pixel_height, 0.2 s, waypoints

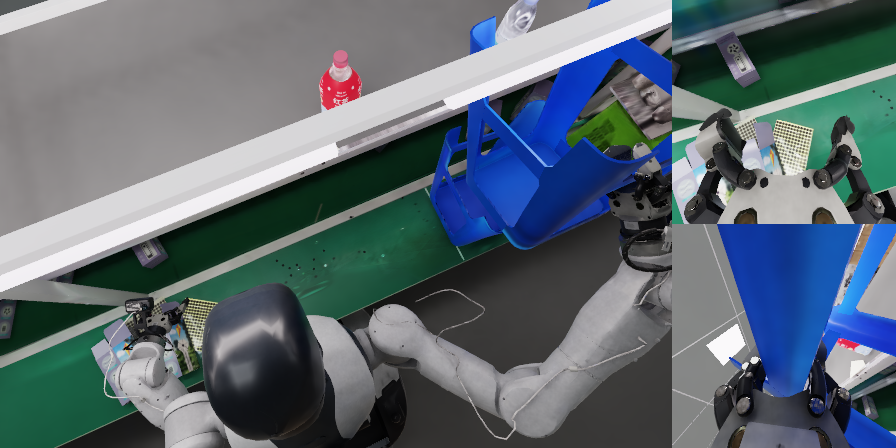R 462 489 252, -38 -42 82, -11 91 41, 39. L -545 1114 40, -11 59 80, 99 2 12, 120. Camera 1336, 0 97 26, 100 0 0

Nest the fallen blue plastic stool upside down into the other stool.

R637144824514505511461
